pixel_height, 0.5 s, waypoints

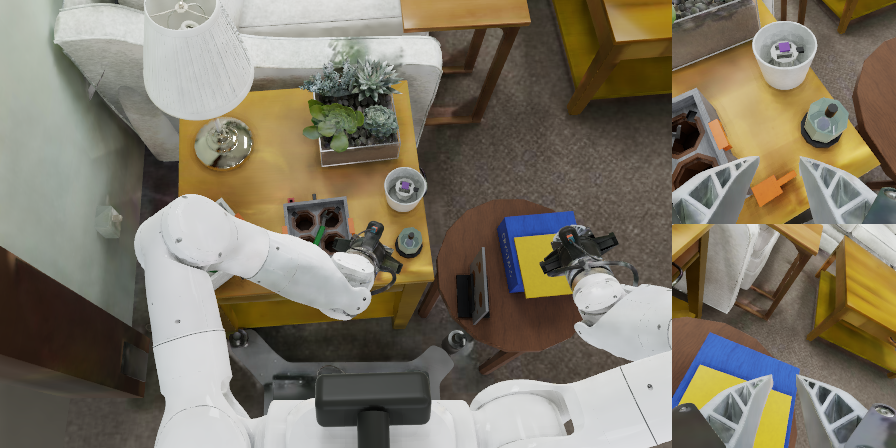R 462 1207 429, 9 66 74, 87 -42 26, 25. L 67 1279 431, 23 81 54, 92 0 -39, 30. Camera 1423, -1 94 35, 100 1 0

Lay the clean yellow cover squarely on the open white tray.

R578279212530488445499 L375246145500500500501
